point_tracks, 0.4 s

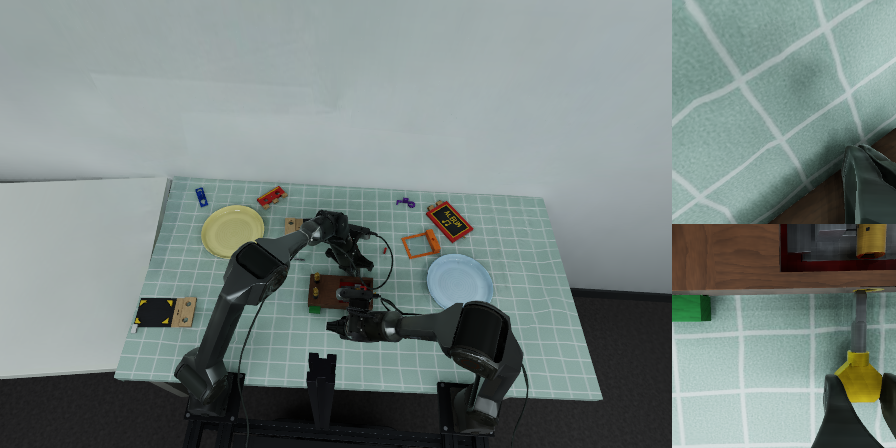R 47 270 1008, -1 29 96, 100 9 -1, 25. L 56 139 1098, 30 65 70, 80 23 -56, 0. Camera 1025, 3 -53 -85
0: (357.5, 327.1, 0.893)
1: (345.7, 327.9, 1.008)
2: (363.1, 329.5, 1.007)
10: (343.9, 247.7, 1.014)
11: (359.0, 274.7, 1.093)
12: (353.1, 272.6, 1.104)

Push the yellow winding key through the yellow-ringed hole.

0: (358.2, 322.5, 0.900)
1: (349.3, 324.4, 1.015)
2: (362.2, 325.5, 1.014)
10: (344.7, 247.5, 1.014)
11: (360.0, 274.8, 1.092)
12: (354.1, 272.6, 1.103)
